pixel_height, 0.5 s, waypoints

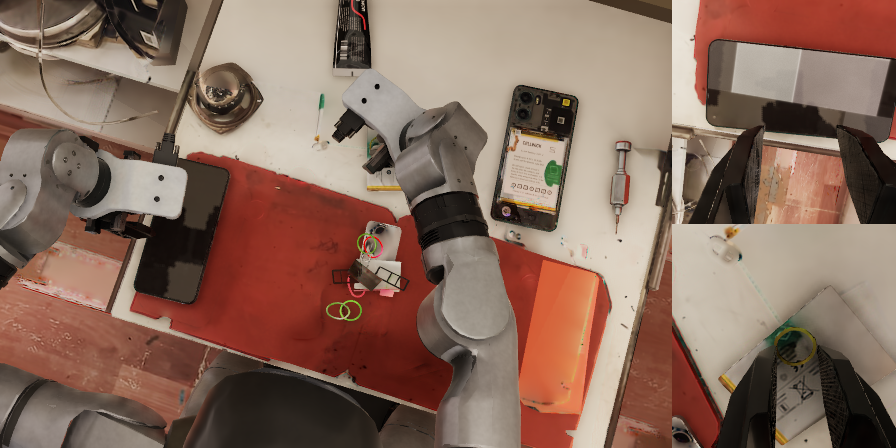R 54 912 264, -29 93 23, 66 2 75, 21. L -190 860 179, 34 94 -5, -14 -1 -99, 40. Camera 932, 0 98 19, 100 0 0

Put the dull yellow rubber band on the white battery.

R387147021500500499490 L155212072500500500499
